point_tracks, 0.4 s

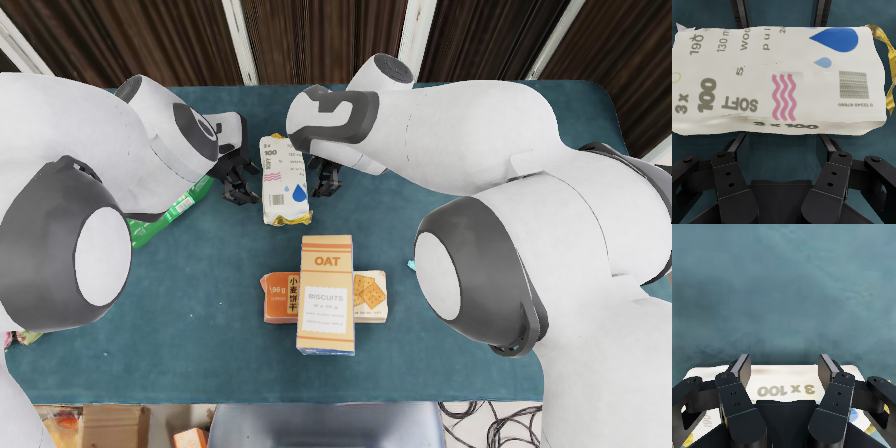R -44 -96 958, -40 43 81, 12 90 -42, 60. L -170 -83 948, 43 33 84, 12 90 -42, 60. Camera 857, -2 -42 -91
0: (338.4, 145.6, 0.860)
1: (313.2, 161.9, 0.974)
2: (317.0, 194.8, 0.941)
10: (216.5, 157.5, 0.847)
11: (254.8, 200.9, 0.931)
12: (253.2, 167.6, 0.965)

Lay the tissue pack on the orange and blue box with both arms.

0: (325.5, 143.3, 0.862)
1: (301.8, 159.6, 0.976)
2: (305.2, 192.5, 0.943)
10: (228.6, 153.2, 0.856)
11: (265.6, 196.4, 0.940)
12: (263.5, 163.4, 0.973)
